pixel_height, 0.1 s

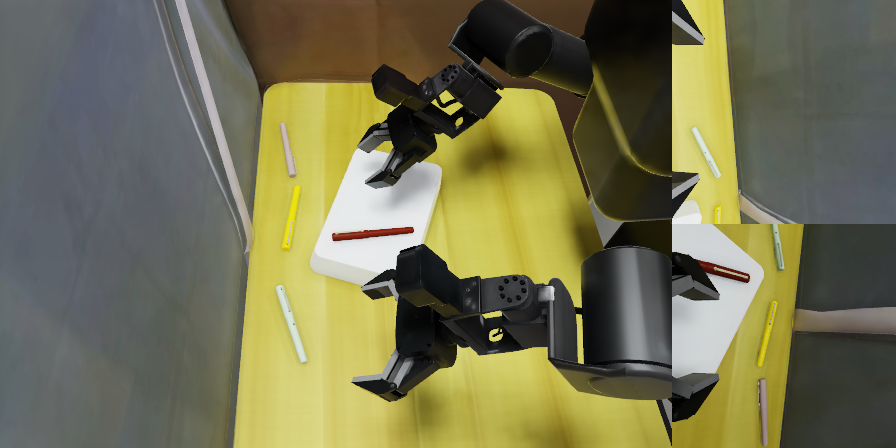R 53 730 597, -67 74 -8, -13 -1 99, 71. L 19 627 248, -81 57 9, 11 0 99, 107. Camera 854, 0 84 55, 100 0 0

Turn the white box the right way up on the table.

R379192127500500492469
